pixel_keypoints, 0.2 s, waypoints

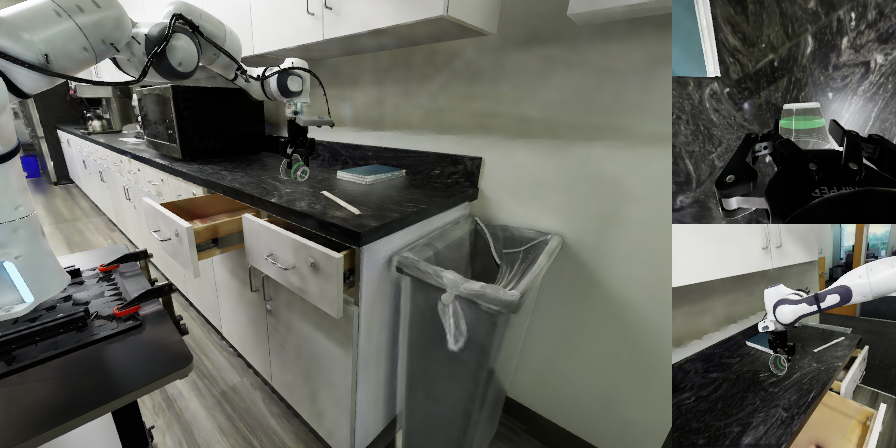R -136 -206 1158, -2 94 34, -71 22 -67, 73. Camera 248, 1 -94 -34

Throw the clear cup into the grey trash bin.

R461359498471408496453412502
